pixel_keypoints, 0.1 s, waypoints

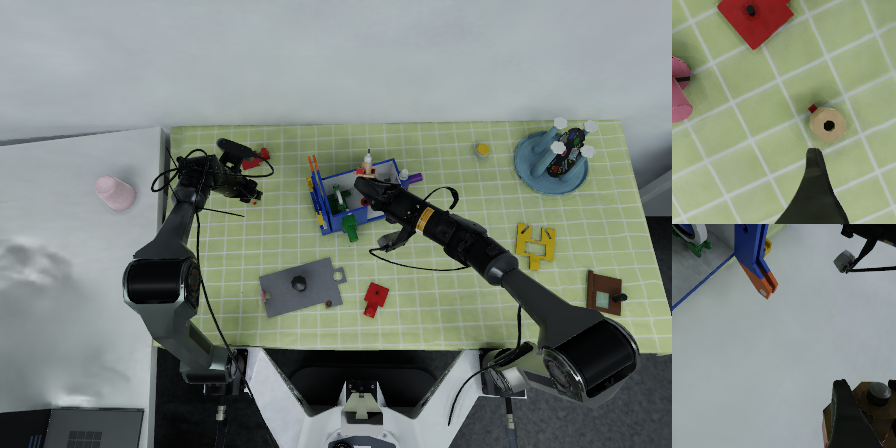R 56 -76 806, -76 -50 42, -55 13 -83, 22. L -221 -84 1007, 17 8 98, 91 36 -18, 46. Camera 999, -6 -33 -94

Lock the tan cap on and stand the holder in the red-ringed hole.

R580487500532441494524442506 L388437508422458506397443507
